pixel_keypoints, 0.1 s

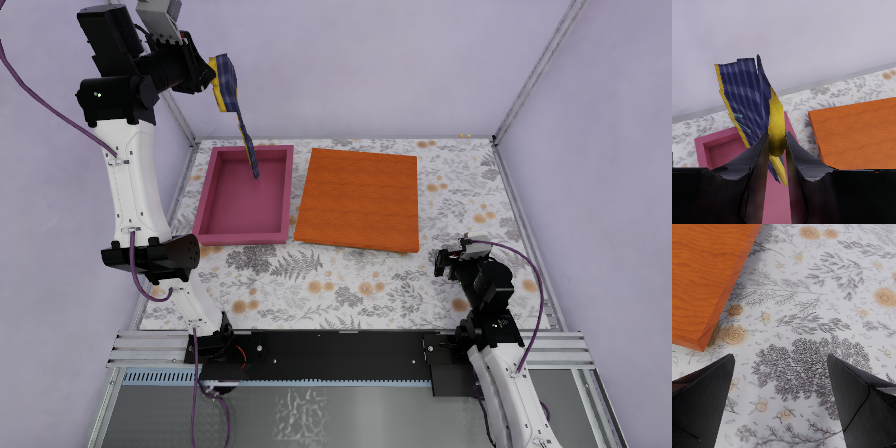R 310 72 819, -10 -70 71, 99 -15 -1, 75. L -268 -319 631, 33 -66 68, 95 24 -22, 12. Camera 846, -1 -51 -86

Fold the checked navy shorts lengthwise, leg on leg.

R637590455594542447623523449 L339282436392242409383236404
